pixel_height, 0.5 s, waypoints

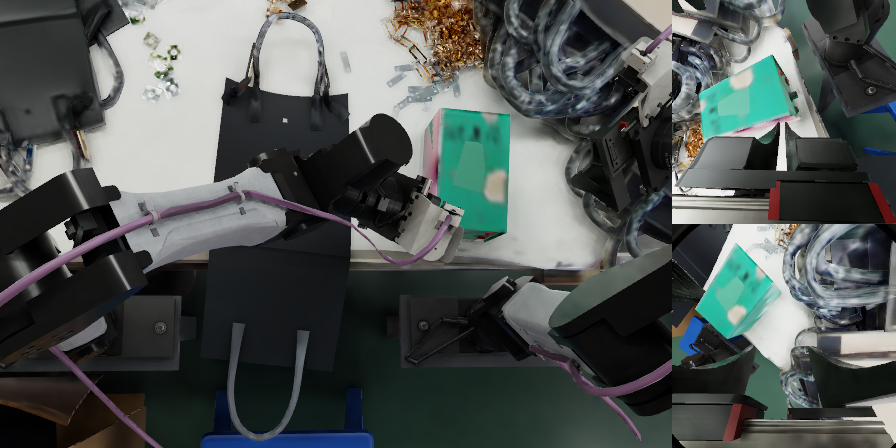R 366 696 197, -45 81 37, 75 12 65, 86. L 163 772 141, 83 54 -14, -34 30 -89, 7. Camera 852, 7 99 16, 100 -7 0

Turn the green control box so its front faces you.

R602157157500500500501 L345182135501482500547
